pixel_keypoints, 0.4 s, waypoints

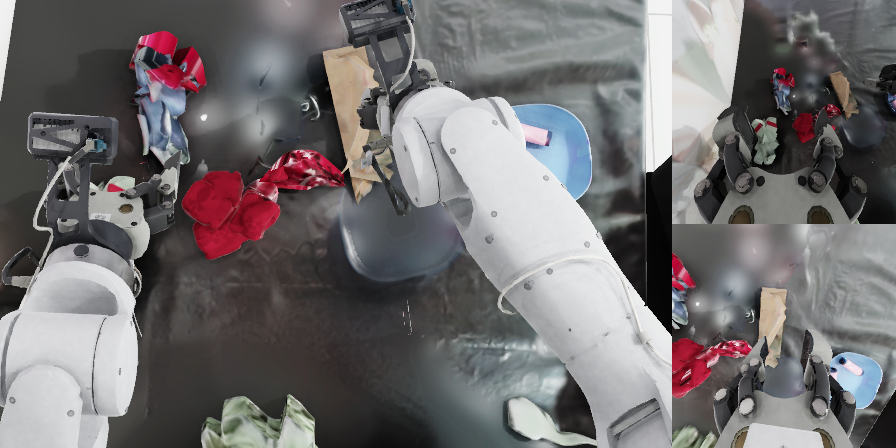R 62 -144 1093, -18 -34 92, 95 -31 8, 47. L -197 -62 950, 4 -69 72, 100 4 -1, 83. Camera 1129, 0 -23 -97

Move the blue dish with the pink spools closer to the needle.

R668393471604342470658347477 L267537500349406500236399500
